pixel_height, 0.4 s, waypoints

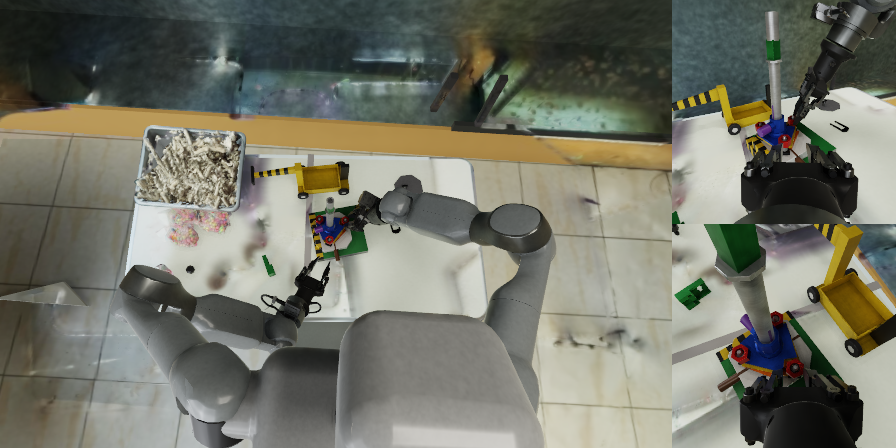R 55 1300 440, -42 90 16, 37 1 93, 32. L -21 1244 292, 38 43 82, 91 0 -42, 37. Camera 1388, 1 95 31, 100 -1 0

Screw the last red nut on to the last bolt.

R347220095501500500499 L323261145500500500501
